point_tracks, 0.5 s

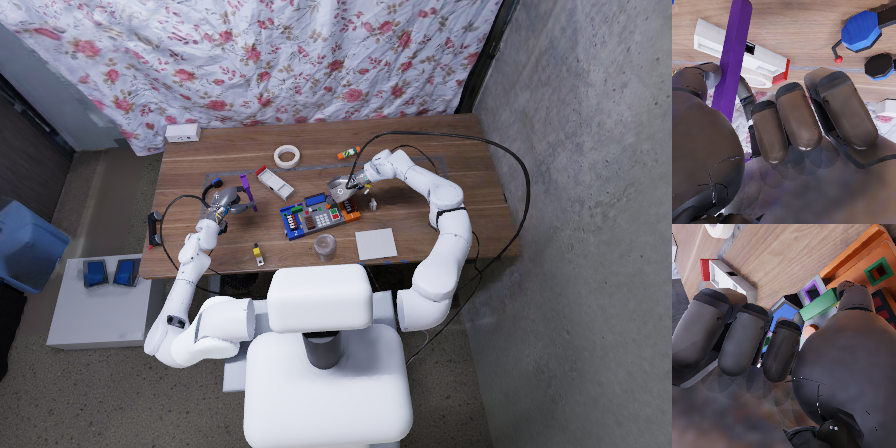R 4 -118 1469, -20 -8 98, 96 -23 18, 45, tips -49 -128 238, -49 -185 243, -20 -140 138, -1 -142 133, 16 -149 128. L -321 -93 1406, 53 16 84, -46 -77 44, 11, tips -80 151 210, -80 176 215, -43 152 124, -25 150 119, -8 162 112. Camera 1305, -1 -47 -88
0: (343.6, 194.9, 1.352)
1: (329.2, 196.4, 1.463)
2: (344.6, 193.0, 1.475)
3: (-0.049, -0.128, 0.238)
4: (-0.049, -0.185, 0.243)
5: (-0.020, -0.140, 0.138)
6: (-0.001, -0.142, 0.133)
7: (0.016, -0.149, 0.128)
10: (228.9, 192.7, 1.306)
11: (251.4, 196.9, 1.413)
12: (254.3, 202.9, 1.400)
13: (-0.080, 0.151, 0.210)
14: (-0.080, 0.176, 0.215)
15: (-0.043, 0.152, 0.124)
16: (-0.025, 0.150, 0.119)
17: (-0.008, 0.162, 0.112)

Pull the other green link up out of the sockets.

0: (343.5, 192.2, 1.339)
1: (334.3, 192.7, 1.454)
2: (339.1, 191.7, 1.457)
10: (228.9, 192.8, 1.306)
11: (251.9, 198.0, 1.411)
12: (253.8, 201.8, 1.402)
